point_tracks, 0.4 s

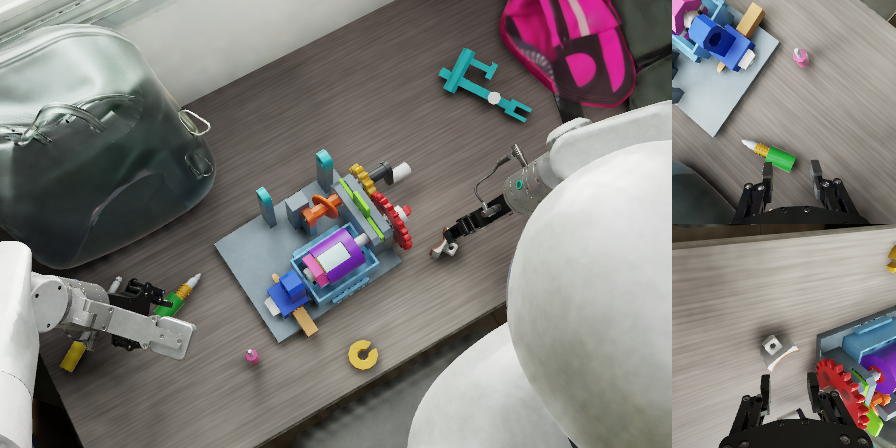R 182 9 1194, -41 33 85, -79 32 -51, 35. L -241 127 1120, 38 19 90, -26 96 -9, 36. Camera 1220, 0 -32 -95
0: (513.5, 200.3, 1.092)
1: (477.3, 224.2, 1.208)
2: (449.9, 236.7, 1.180)
10: (99.1, 309.7, 1.012)
11: (150.5, 338.9, 1.118)
12: (162.3, 298.2, 1.123)

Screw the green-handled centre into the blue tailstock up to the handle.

0: (521.7, 223.2, 1.091)
1: (483.1, 229.5, 1.211)
2: (459.3, 251.6, 1.186)
10: (90.9, 319.5, 1.027)
11: (149.7, 341.5, 1.132)
12: (149.2, 300.3, 1.140)
